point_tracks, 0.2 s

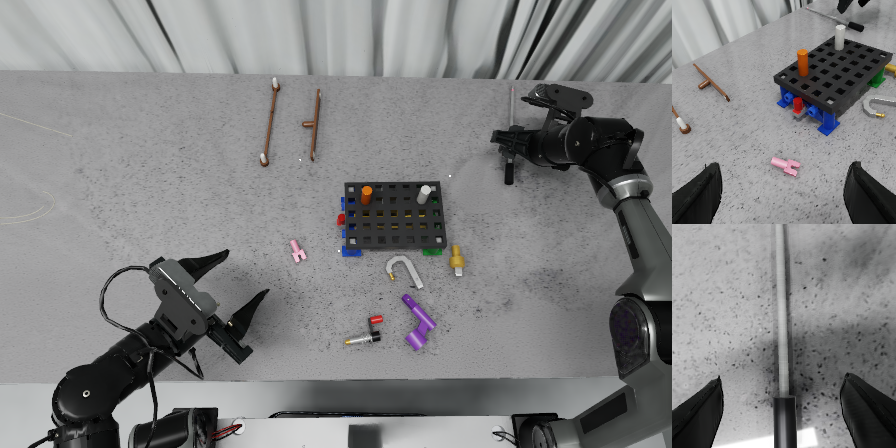R 342 -136 789, -1 -13 99, 97 22 4, 64. L -130 72 592, 59 -52 62, 72 68 -13, 69. Camera 740, 0 -37 -93
0: (558.4, 146.2, 0.670)
1: (501.8, 144.1, 0.787)
2: (545.8, 154.5, 0.791)
10: (167.6, 336.3, 0.518)
11: (263.8, 299.6, 0.587)
12: (218.1, 254.2, 0.598)

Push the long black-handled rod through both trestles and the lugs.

0: (558.4, 146.2, 0.670)
1: (502.1, 144.2, 0.787)
2: (545.5, 154.4, 0.791)
10: (170.7, 331.2, 0.524)
11: (268.6, 299.0, 0.586)
12: (224.7, 253.4, 0.605)
